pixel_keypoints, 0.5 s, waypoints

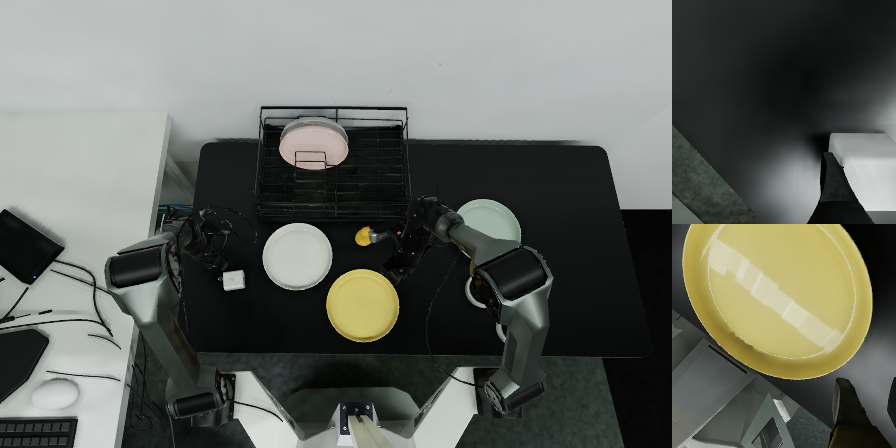R 148 126 1009, -17 68 71, 80 -33 51, 20. L -329 88 1108, 1 34 94, 81 55 -20, 31. Camera 1094, 0 -34 -94

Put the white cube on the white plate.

R576530500554584498568572502 L365525462382549469376543464
